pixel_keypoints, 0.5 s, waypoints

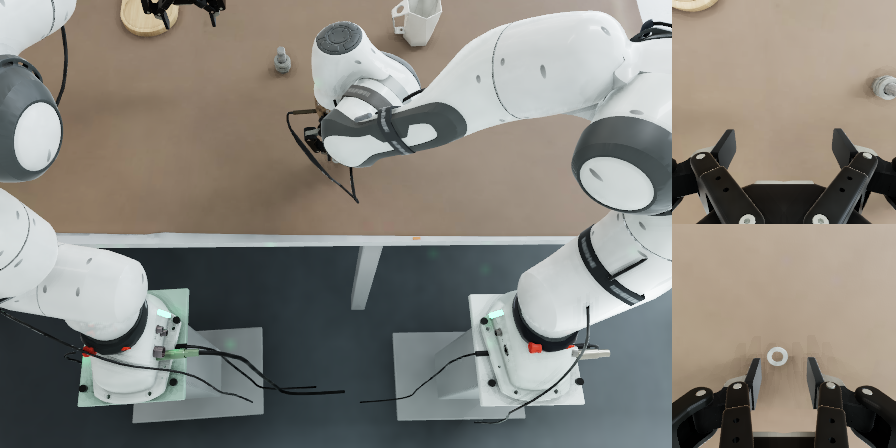R 7 -146 1091, 0 37 93, 100 -8 3, 41. L -285 -392 1037, -2 38 93, 100 -7 5, 87. Camera 985, 2 -37 -93

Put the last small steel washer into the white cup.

R501354518484402515516400516 L341137500386202500328206500
